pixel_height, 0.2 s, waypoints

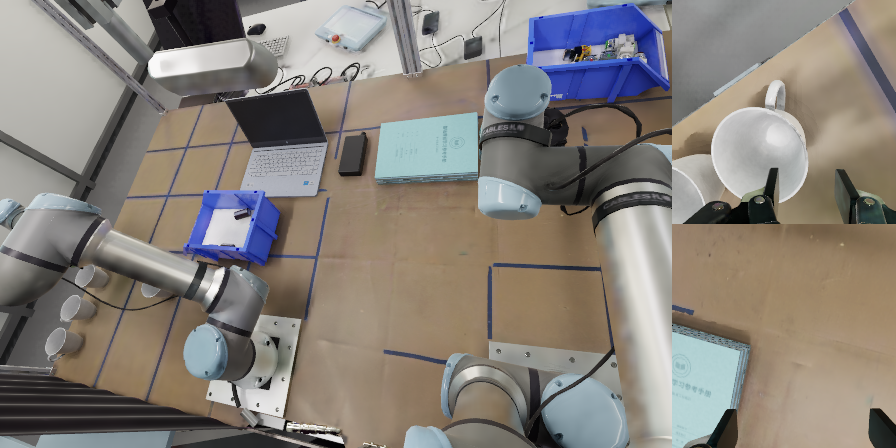R 105 691 422, -2 98 22, 8 22 -97, 88. L -1254 811 432, -14 98 -17, 64 22 73, 42. Camera 927, -30 84 44, 94 34 0

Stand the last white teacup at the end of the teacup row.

R494173236500500500500 L083267136502528493501
